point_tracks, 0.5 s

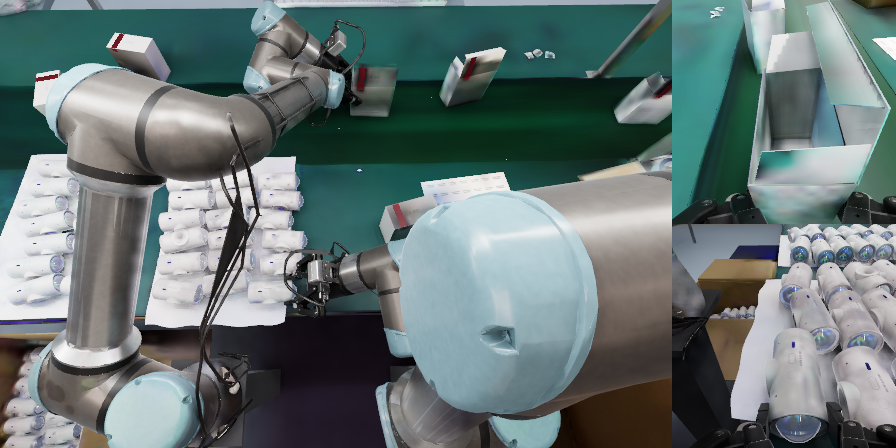R -103 151 749, -77 30 57, -7 -92 39, 49. L 60 -366 932, 70 28 66, 0 92 -39, 59. Camera 783, 1 -38 -92
0: (330.5, 280.4, 0.681)
1: (290.5, 306.7, 0.736)
2: (289.9, 276.3, 0.762)
10: (326.8, 68.4, 0.853)
11: (357.9, 104.5, 0.916)
12: (357.2, 83.0, 0.947)

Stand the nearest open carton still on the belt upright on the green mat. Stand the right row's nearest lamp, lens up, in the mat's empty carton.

0: (345.6, 270.7, 0.619)
1: (300.5, 297.2, 0.677)
2: (299.6, 269.6, 0.699)
10: (324.5, 60.9, 0.813)
11: (357.1, 99.2, 0.877)
12: (356.5, 76.8, 0.907)
